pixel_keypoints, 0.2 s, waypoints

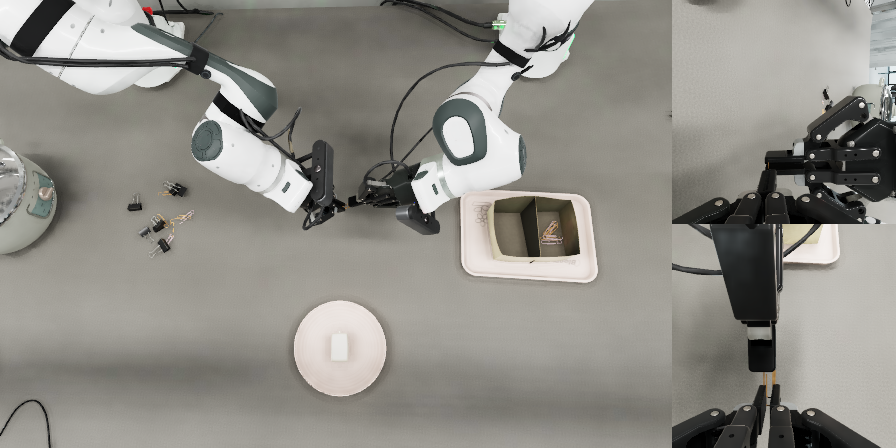R 5 -38 974, 61 27 75, -1 94 -33, 9. L 39 -49 960, -79 20 57, -61 -27 -75, 3. Camera 1035, -4 -34 -94

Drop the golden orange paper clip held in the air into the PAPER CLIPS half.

R467446499503467498503479500 L566447499515466502519469497
